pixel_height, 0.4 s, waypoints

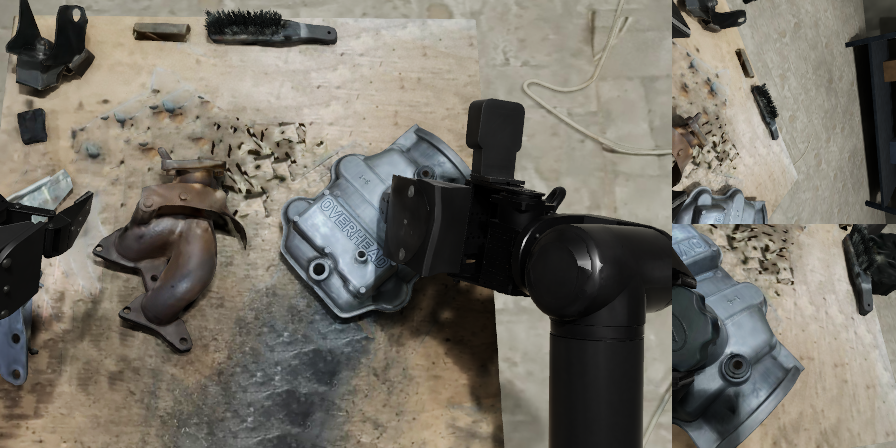R 89 879 275, -36 83 42, 92 38 4, 61. L -269 699 260, 43 57 70, 85 1 -53, 105. Camera 972, 0 96 28, 100 0 0

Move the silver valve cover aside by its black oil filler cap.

R396134094503545504459
